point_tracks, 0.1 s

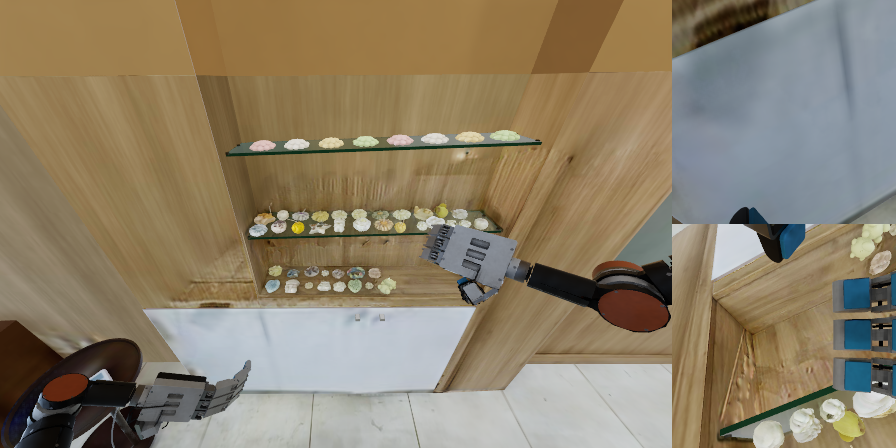R 309 125 599, 49 31 82, 40 75 -53, 38, tips -99 -63 138, -100 -113 136, -75 -130 133, -49 -147 130. L -421 467 699, -26 -16 95, 96 -12 25, 145, tips -105 36 147, -157 205 127, -127 222 126, -95 235 127. Base. Camera 691, -1 -85 -53
0: (450.4, 263.6, 0.501)
1: (446.8, 262.2, 0.614)
2: (461.6, 281.3, 0.584)
3: (-0.099, -0.063, 0.138)
4: (-0.100, -0.113, 0.136)
5: (-0.075, -0.130, 0.133)
6: (-0.049, -0.147, 0.130)
10: (183.9, 413.9, 0.585)
11: (227.4, 369.2, 0.720)
12: (167.6, 384.4, 0.679)
13: (-0.105, 0.036, 0.147)
14: (-0.157, 0.205, 0.127)
15: (-0.127, 0.222, 0.126)
16: (-0.095, 0.235, 0.127)
base: (0.000, 0.000, 0.000)

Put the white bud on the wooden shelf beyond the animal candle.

0: (472.7, 251.9, 0.485)
1: (464.3, 251.4, 0.599)
2: (480.9, 271.2, 0.568)
3: (-0.099, -0.063, 0.137)
6: (-0.049, -0.146, 0.130)
10: (183.9, 413.9, 0.585)
11: (227.4, 369.2, 0.719)
12: (167.6, 384.4, 0.679)
15: (-0.127, 0.221, 0.126)
